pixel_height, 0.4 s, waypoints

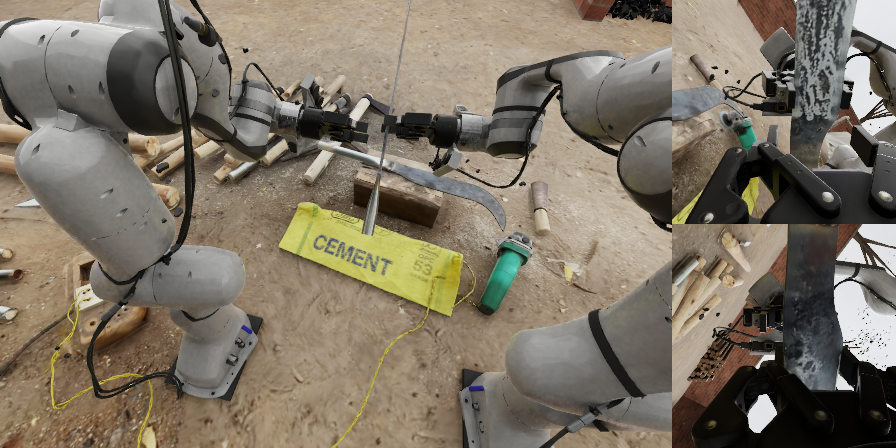R 126 473 646, -99 -2 12, -5 -81 -59, 61. L 81 495 640, 97 2 -24, -12 -83 -55, 78. Camera 844, 1 81 59, 100 -1 0

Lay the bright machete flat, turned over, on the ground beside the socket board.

R385122373500501502461 L368131356501500498499
